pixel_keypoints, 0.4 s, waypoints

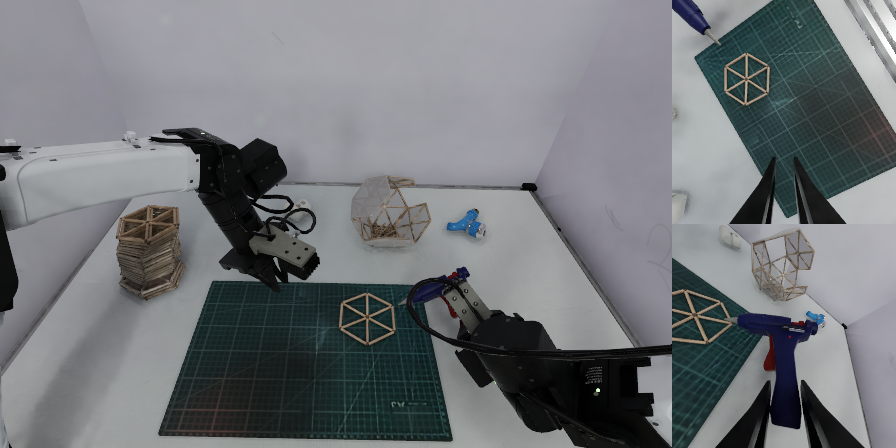R 221 155 570, -4 -25 97, 81 -58 -11, 30. L -96 97 591, 37 78 51, -52 62 -58, 19. Camera 589, 2 -76 -65

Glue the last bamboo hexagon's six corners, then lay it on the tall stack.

R676715500632649497642639503 L492573537511659541524629541
